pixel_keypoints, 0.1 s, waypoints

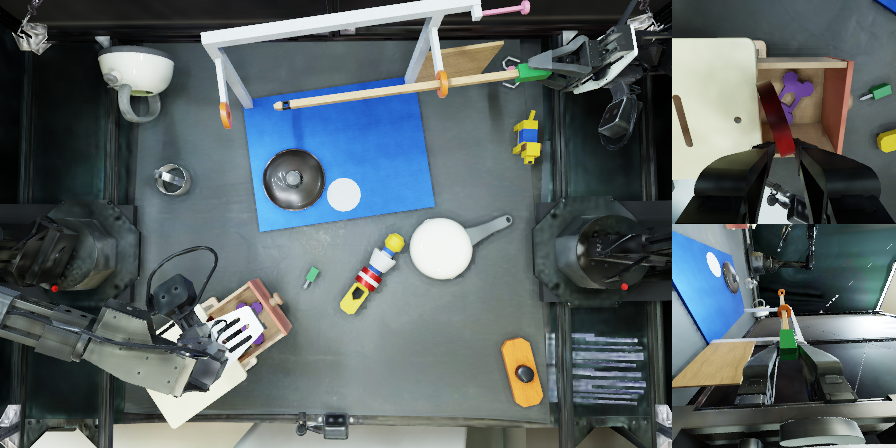R 283 -230 656, -99 15 -1, 0 -7 -100, 20. L -163 188 719, 3 8 100, 82 -57 2, 15. Camera 870, -1 -6 -100

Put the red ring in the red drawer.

R773247499688272492696259510 L382695556403665547393674546
